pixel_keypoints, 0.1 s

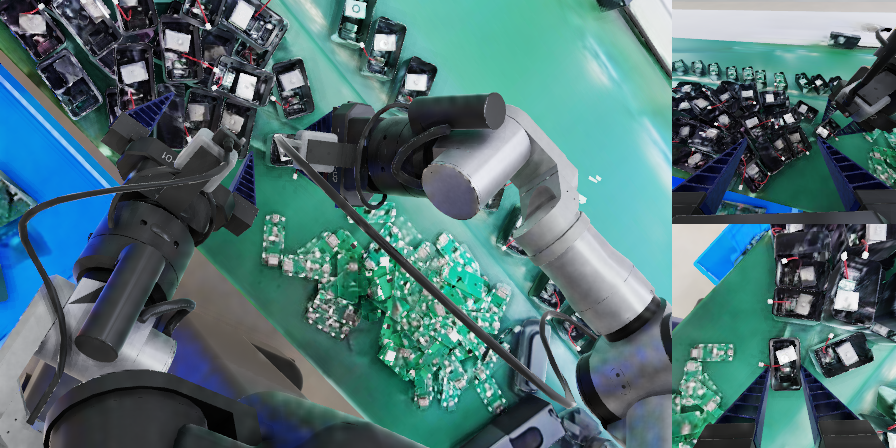R -41 -92 962, -72 -8 69, 7 -100 -5, 42. L -136 -101 814, 27 -72 63, 76 56 32, 103. Camera 956, 32 6 -94

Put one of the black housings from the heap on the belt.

R540396492468424493471363493
